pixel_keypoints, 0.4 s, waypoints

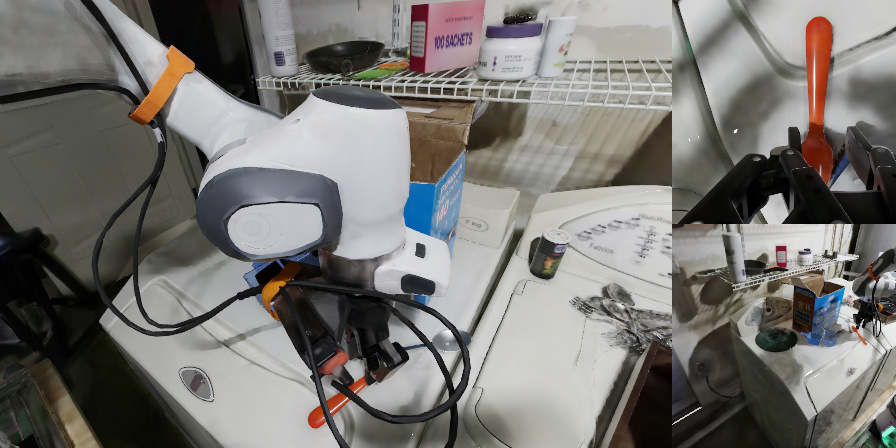R 38 187 441, 8 83 55, -51 -44 74, 34. Camera 453, -8 -83 -55

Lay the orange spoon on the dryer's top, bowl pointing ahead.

R522655567536758564516717551
